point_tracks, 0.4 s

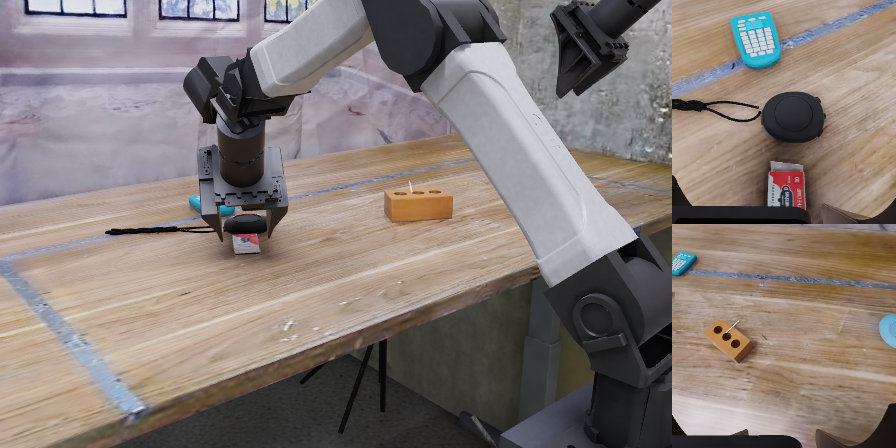R 354 -201 1031, -55 53 65, 67 -19 72, 58. L -124 11 947, -11 49 86, 98 -8 17, 61. Camera 321, 0 -95 -30
0: (640.0, 32.5, 0.953)
1: (561.7, 90.6, 1.003)
2: (583.6, 88.0, 1.059)
10: (244.7, 184.8, 0.843)
11: (275.0, 230.0, 0.953)
12: (215.3, 234.7, 0.940)

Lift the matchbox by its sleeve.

0: (598.9, 45.6, 0.975)
1: (524.8, 100.6, 1.006)
2: (534.5, 99.1, 1.061)
10: (247.4, 215.0, 0.853)
11: (278.5, 258.2, 0.961)
12: (220.2, 264.9, 0.948)
